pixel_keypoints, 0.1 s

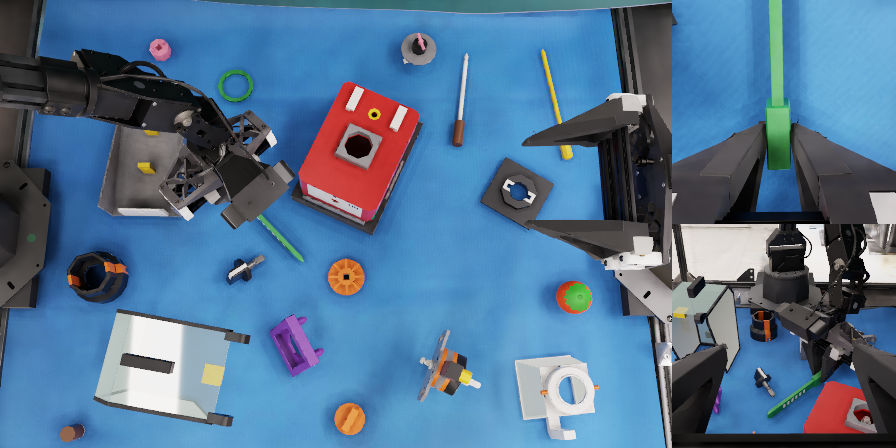R 179 -37 522, -100 -2 1, 2 -98 20, 68. L -136 -45 799, 12 37 92, -71 68 -18, 11. Camera 790, 1 -22 -97

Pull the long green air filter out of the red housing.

R836440500703510500699367500 L370386505393458505403443503
